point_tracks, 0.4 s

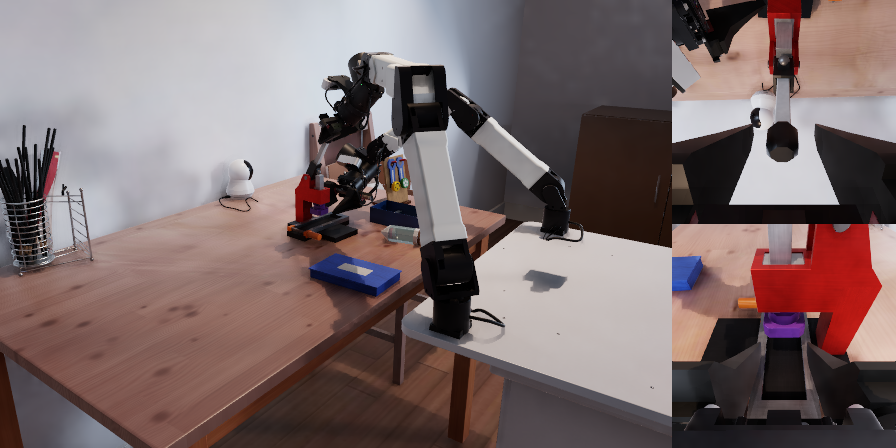R -18 -37 1489, -59 64 -50, -76 -22 62, 43. L -18 -202 1379, -53 52 67, -65 25 -72, 45. Camera 502, 1 -94 -33
0: (355.7, 181.9, 1.549)
1: (338.4, 212.2, 1.470)
2: (320.1, 207.3, 1.508)
10: (356.6, 106.2, 1.299)
11: (319.4, 141.3, 1.355)
12: (337.4, 137.3, 1.402)

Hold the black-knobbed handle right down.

0: (355.8, 182.1, 1.549)
1: (338.8, 212.5, 1.469)
2: (320.1, 207.6, 1.509)
10: (356.6, 105.8, 1.298)
11: (320.2, 140.8, 1.357)
12: (336.7, 137.0, 1.400)
